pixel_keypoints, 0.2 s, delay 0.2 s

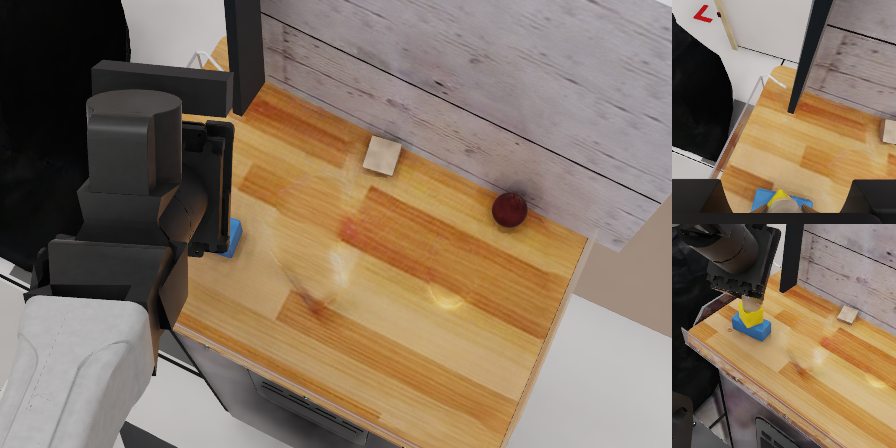R -118 -15 768, 7 -39 92, 99 10 -4, 27. Camera 791, 0 -35 -94

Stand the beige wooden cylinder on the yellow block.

R324565501309466501409481500
